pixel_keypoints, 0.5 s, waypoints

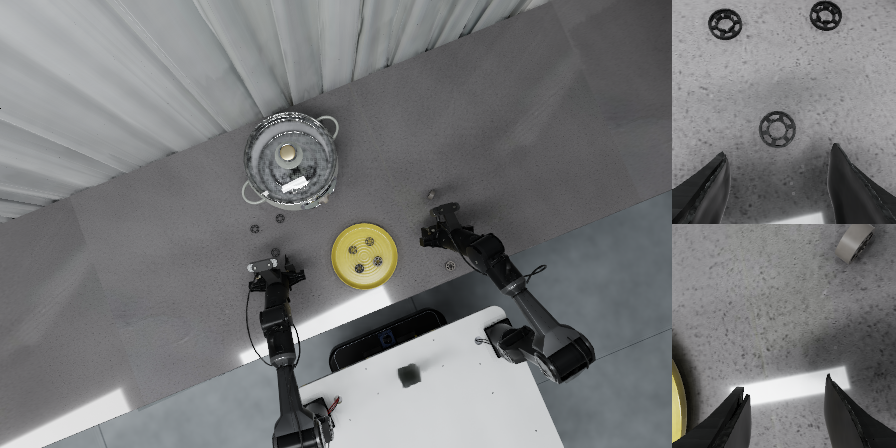R 257 15 1121, -32 -20 93, 94 -22 27, 36. L -160 109 1136, -13 -50 86, 97 -23 2, 49. Camera 1185, 0 -7 -100

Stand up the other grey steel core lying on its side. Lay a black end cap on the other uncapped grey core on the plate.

R609485510587458513610468506 L442602500455555500428565500
